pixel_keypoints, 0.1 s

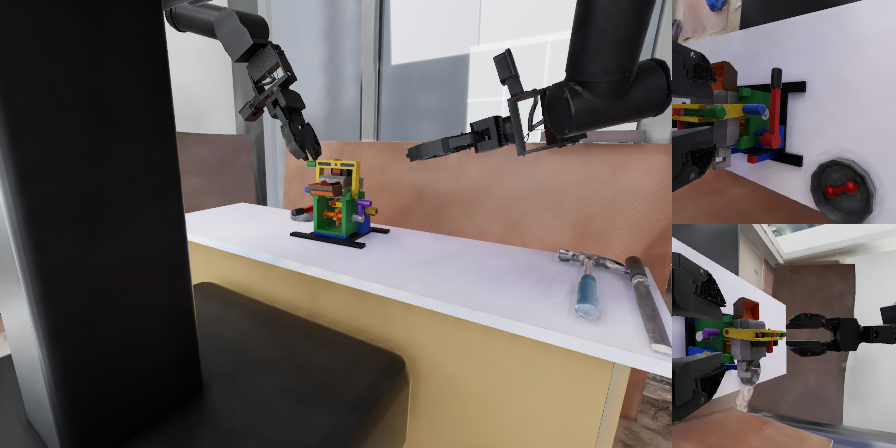R 160 -139 694, -83 14 54, 51 -18 84, 35. L -64 -162 823, 42 91 -6, 50 -18 85, 28. Camera 231, 0 -97 -25

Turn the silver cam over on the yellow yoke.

R642372500574397496584396503 L454334499481401503469401495
